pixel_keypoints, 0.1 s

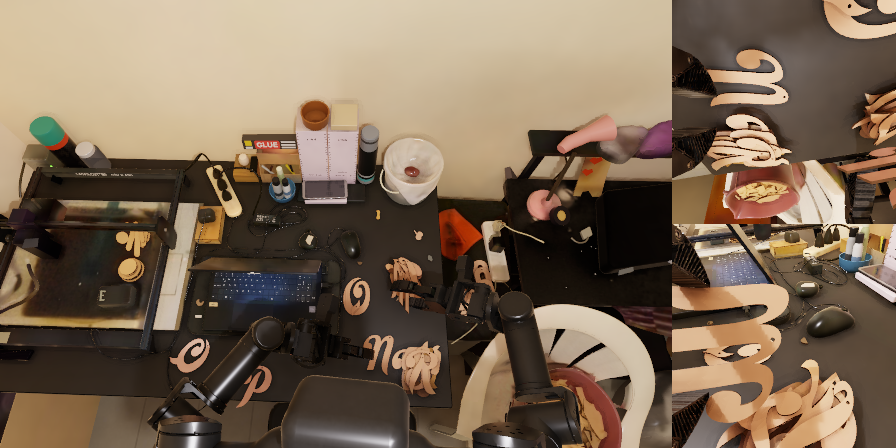R 186 204 1245, -71 2 70, 60 54 59, 89. L 84 365 1201, 69 34 64, 71 -11 -70, 27. Camera 1344, -1 -43 -90

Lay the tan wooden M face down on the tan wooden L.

R599595505557581518577603506 L511686503542698512525692512
